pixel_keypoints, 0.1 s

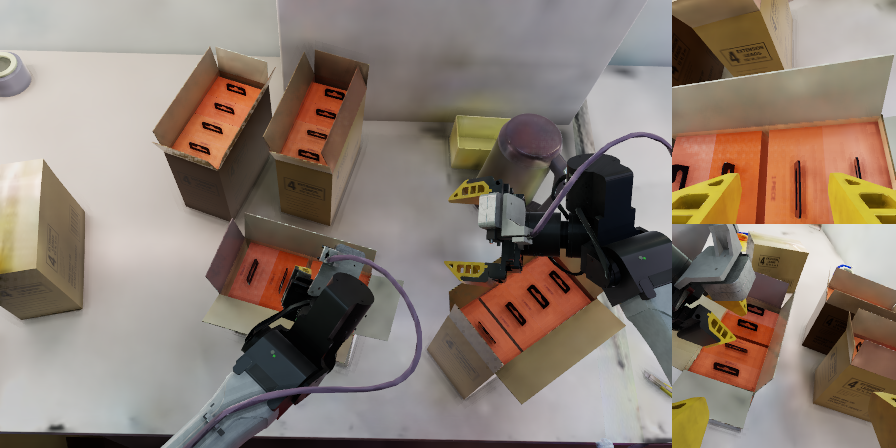R 163 10 740, -92 -3 39, 11 -98 19, 84. L -20 87 823, 5 -40 92, 93 36 11, 45. Camera 1022, 3 -48 -87

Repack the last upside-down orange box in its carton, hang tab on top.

R712516500616569500621454501 L458670438500627448444597457
